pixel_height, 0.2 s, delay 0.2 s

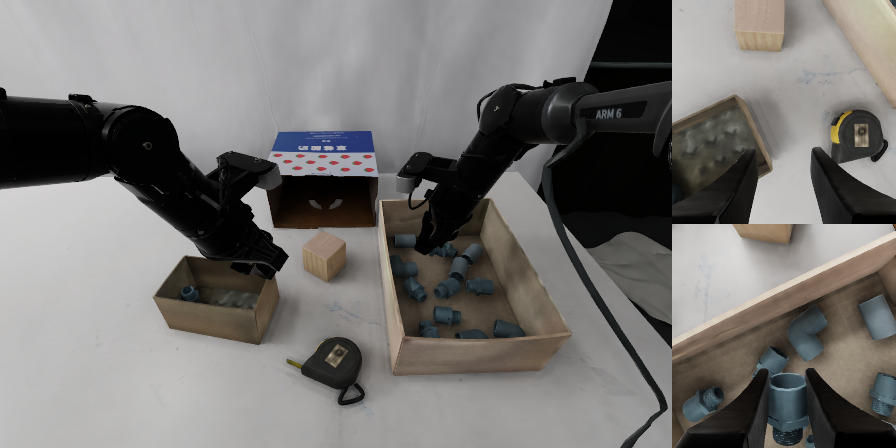R 140 373 413, -33 94 6, 42 9 90, 23. L -106 322 317, 29 91 28, 82 -9 -57, 35. Camera 482, -1 63 77, 100 1 0

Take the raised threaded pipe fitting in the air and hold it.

R408244139455597523477 L295258182523523490499
